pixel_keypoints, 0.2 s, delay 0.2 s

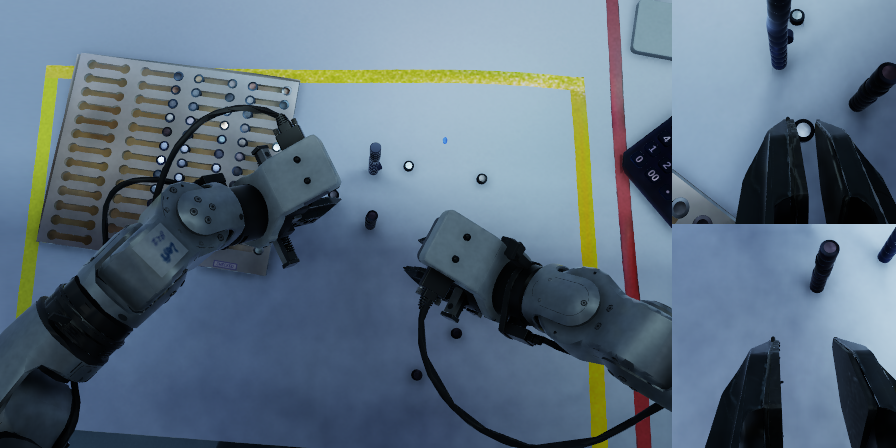R 81 32 644, -62 -20 76, 48 -86 16, 24. L -7 -28 669, 66 -17 73, 44 88 -19, 9. Camera 689, -3 -19 -98

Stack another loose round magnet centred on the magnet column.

R709645504589622503613553504 L398512475500489477490462475
